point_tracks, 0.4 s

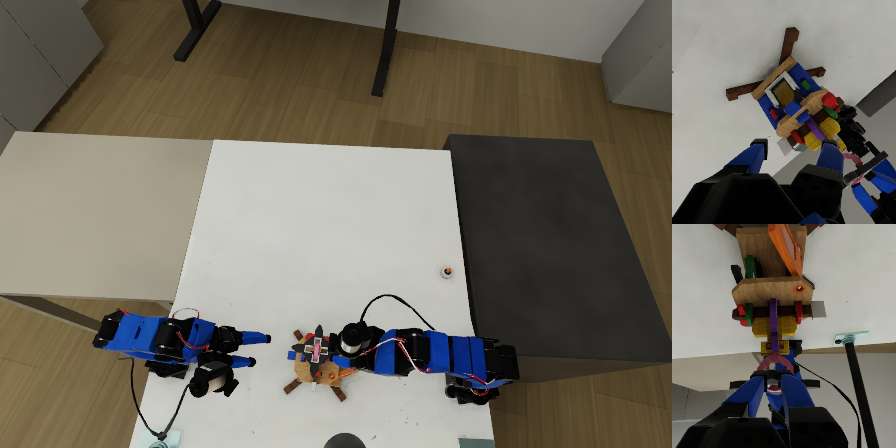R 3 228 601, -72 28 63, -13 85 -51, 13. L -149 236 642, 71 42 57, 57 -81 -11, 45. Camera 824, 2 -47 -88
0: (396.1, 354.9, 0.525)
1: (338.7, 347.9, 0.609)
2: (336.3, 368.0, 0.592)
10: (192.1, 337.8, 0.574)
11: (263.9, 339.5, 0.638)
12: (244.2, 367.3, 0.646)

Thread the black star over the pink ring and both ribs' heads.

0: (395.4, 354.8, 0.532)
1: (338.7, 351.8, 0.614)
2: (337.2, 363.9, 0.603)
10: (192.1, 337.8, 0.574)
11: (264.0, 339.4, 0.638)
12: (244.1, 367.4, 0.646)
